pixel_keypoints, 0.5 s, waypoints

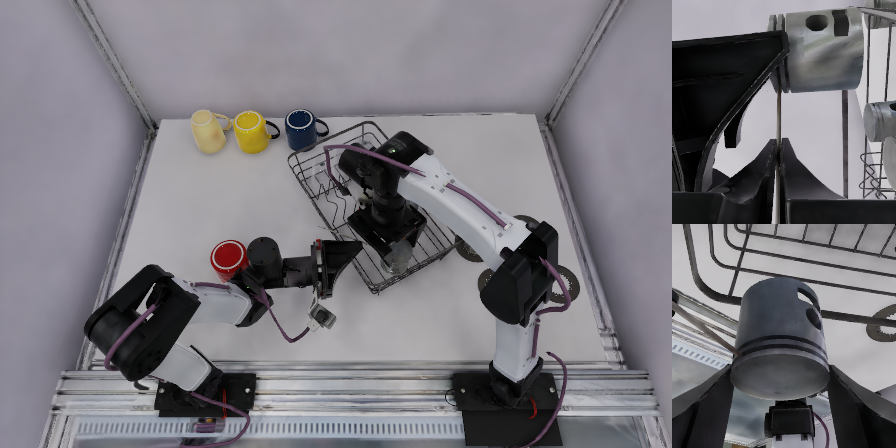R 119 51 847, 4 51 86, 76 -58 30, 58. L 41 49 852, 100 -8 2, 1 39 92, 1. Camera 954, -3 -51 -86

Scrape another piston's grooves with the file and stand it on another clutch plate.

R566490500555549505565527495 L460544502520538499520534506
